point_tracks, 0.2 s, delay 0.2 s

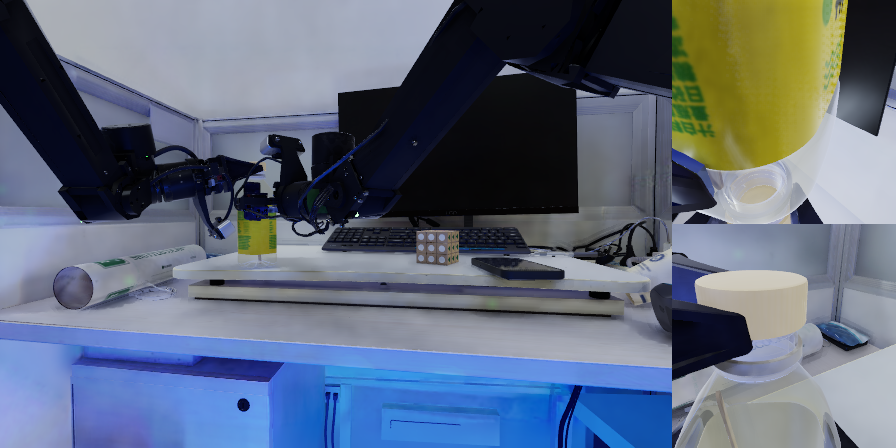R -135 -34 611, -75 -2 66, 66 -3 75, 58. L -141 -93 606, 85 -22 48, -50 -3 87, 31. Camera 145, -1 -100 -3
0: (306.1, 202.3, 0.532)
1: (237.0, 203.7, 0.582)
2: (274.7, 204.3, 0.641)
10: (176.9, 180.1, 0.548)
11: (248.3, 170.5, 0.628)
12: (257.2, 167.2, 0.584)

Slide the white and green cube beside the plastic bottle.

0: (306.1, 203.6, 0.533)
1: (228.9, 204.2, 0.571)
2: (281.1, 205.1, 0.652)
10: (177.3, 182.2, 0.548)
11: (247.5, 172.9, 0.634)
12: (259.2, 168.6, 0.576)
